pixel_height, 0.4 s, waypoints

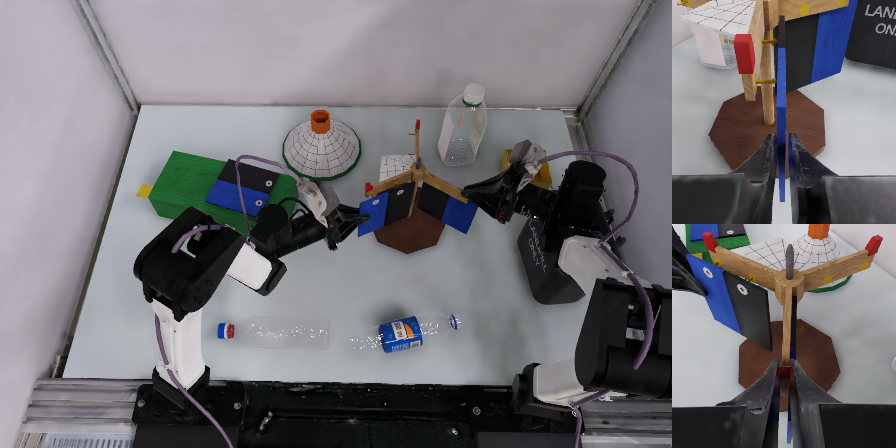R 246 782 537, -84 11 53, 53 -1 85, 8. L 46 843 526, 90 -8 43, 43 0 -90, 5. Camera 983, -1 86 51, 100 1 0

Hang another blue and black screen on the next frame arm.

R470191202500500500492 L360211142500500500495
